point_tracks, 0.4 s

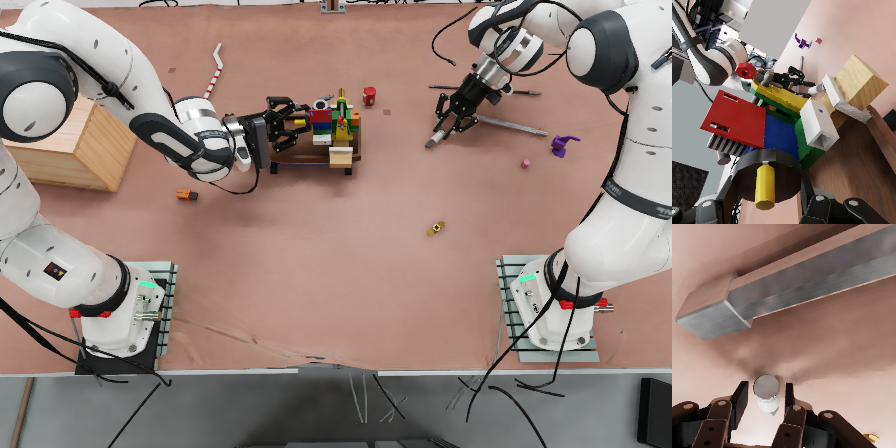R 310 -270 1193, -51 72 47, 71 66 -25, 35. L -77 -271 1043, 89 -30 35, 2 79 61, 56. Camera 1027, 0 -37 -93
0: (468.9, 96.8, 1.136)
1: (434.5, 126.5, 1.200)
2: (448.9, 137.9, 1.186)
10: (261.4, 128.3, 1.001)
11: (306.8, 132.0, 1.067)
12: (304.9, 103.8, 1.020)

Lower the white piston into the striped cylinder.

0: (469.7, 95.4, 1.130)
1: (439.7, 129.0, 1.190)
2: (445.1, 133.2, 1.185)
10: (261.5, 128.3, 1.001)
11: (306.5, 124.9, 1.054)
12: (305.5, 111.5, 1.032)
